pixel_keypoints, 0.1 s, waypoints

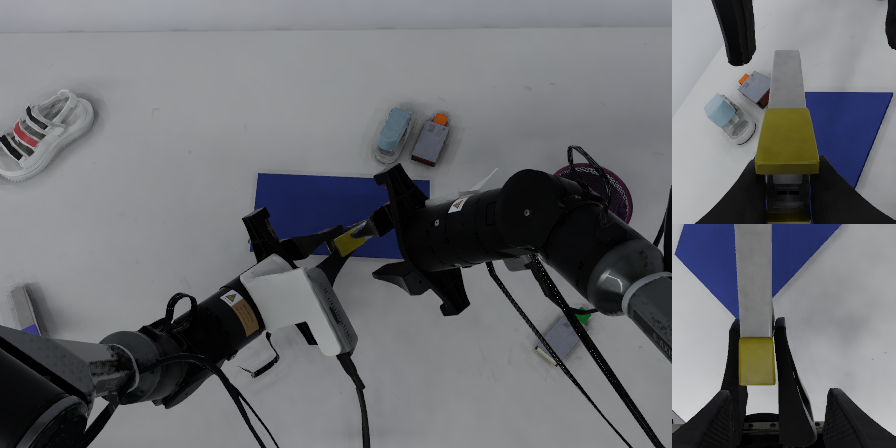R 38 25 820, -56 15 82, 45 88 15, 37. L -3 22 879, 68 -46 57, 45 88 18, 18. Camera 868, 0 -44 -90

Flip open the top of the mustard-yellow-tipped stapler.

R622508494522486492550571496 L415619496506544493496515496
